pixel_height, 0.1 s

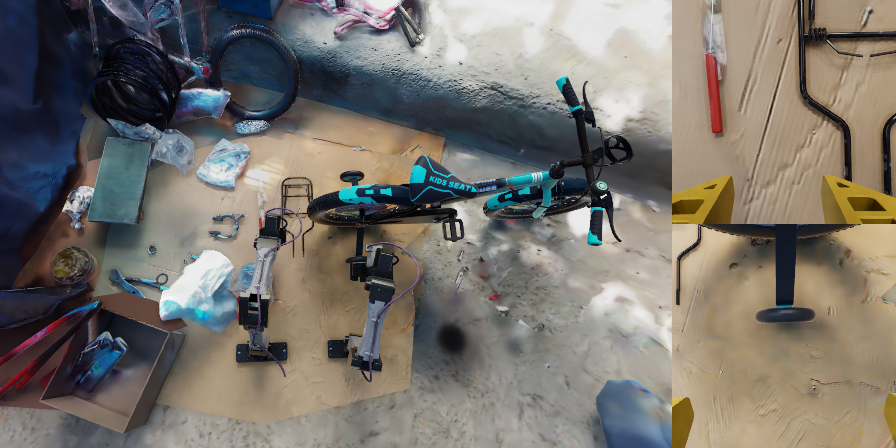R 214 1394 300, -4 89 46, 100 1 5, 93. L -142 1582 476, -1 89 45, 100 0 3, 41. Camera 1699, 6 95 31, 100 -7 0

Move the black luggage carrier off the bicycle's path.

L277226117507497500499
